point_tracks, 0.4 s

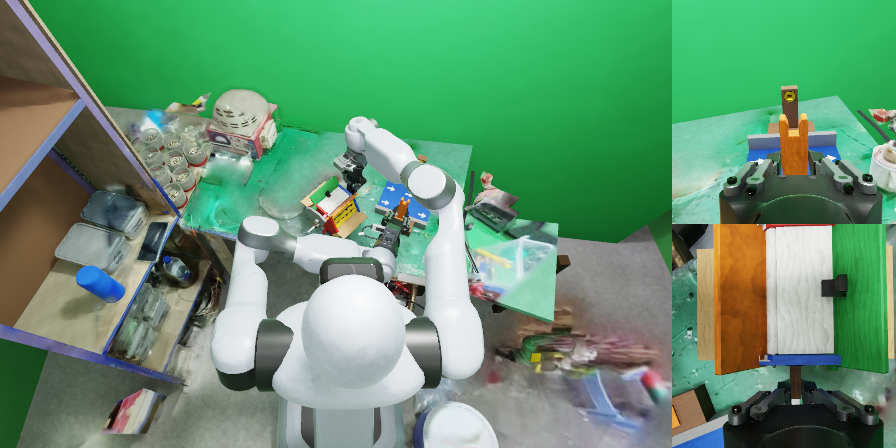R 55 -109 1369, -8 54 84, -72 -61 33, 12. L 229 -54 1285, 36 -58 73, 92 37 -16, 30. Camera 1247, 1 -48 -88
0: (354.9, 172.9, 1.269)
1: (354.2, 196.9, 1.364)
2: (347.8, 191.8, 1.375)
10: (394.0, 228.9, 1.198)
11: (409.5, 210.9, 1.281)
12: (395.9, 205.7, 1.289)

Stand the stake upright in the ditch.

0: (354.9, 172.9, 1.269)
1: (353.1, 196.0, 1.366)
2: (349.1, 192.8, 1.373)
10: (393.3, 230.4, 1.211)
11: (406.6, 211.6, 1.296)
12: (396.9, 208.1, 1.302)
